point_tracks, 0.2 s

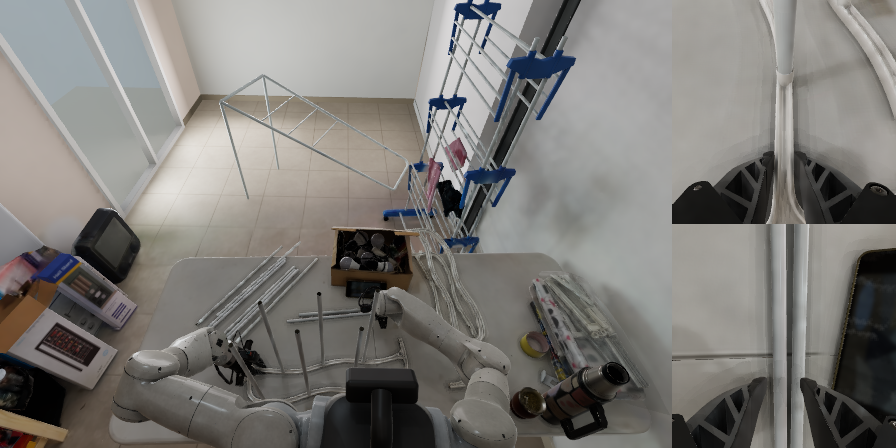R 164 348 1257, -9 39 92, -8 -92 38, 29. L -264 520 1126, 53 60 61, -6 74 -67, 14. Camera 1196, 1 -68 -74
0: (384.2, 307.0, 1.147)
1: (378.1, 317.7, 1.247)
2: (376.5, 305.2, 1.266)
10: (237.9, 358.3, 1.054)
11: (260.8, 374.8, 1.115)
12: (262.9, 364.7, 1.138)

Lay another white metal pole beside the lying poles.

0: (392.0, 306.7, 1.137)
1: (380.4, 319.2, 1.233)
2: (379.4, 303.5, 1.256)
10: (237.8, 358.4, 1.054)
11: (261.2, 372.7, 1.119)
12: (262.5, 366.9, 1.133)
